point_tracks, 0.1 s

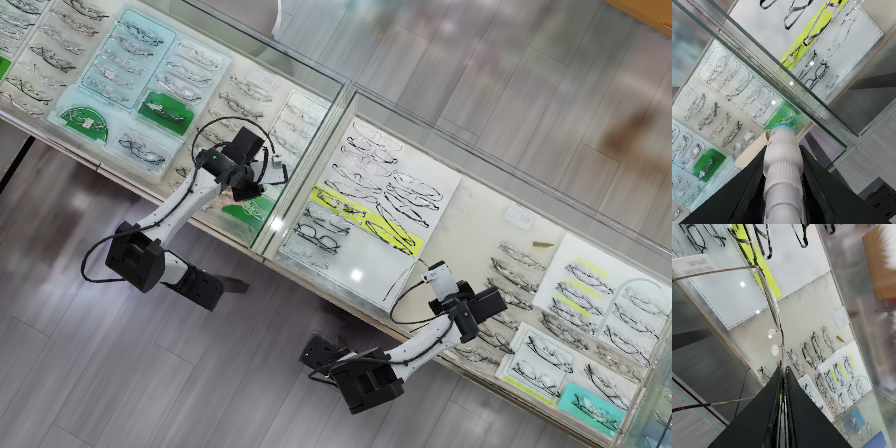R 275 164 1425, 7 -21 98, 84 -52 -17, 5. L -193 -99 1435, 23 9 97, 20 97 -13, 31. Camera 1522, 0 -13 -99
0: (456.6, 309.6, 1.308)
1: (445.6, 294.7, 1.427)
2: (454.7, 289.5, 1.423)
10: (237.5, 174.9, 1.319)
11: (258.7, 193.2, 1.432)
12: (254.8, 173.1, 1.439)

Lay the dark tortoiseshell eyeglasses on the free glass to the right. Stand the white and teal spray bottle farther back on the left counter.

0: (468.4, 314.0, 1.305)
1: (457.1, 298.3, 1.424)
2: (464.2, 293.9, 1.421)
10: (242.6, 163.5, 1.317)
11: (263.1, 183.7, 1.429)
12: (262.1, 164.9, 1.436)
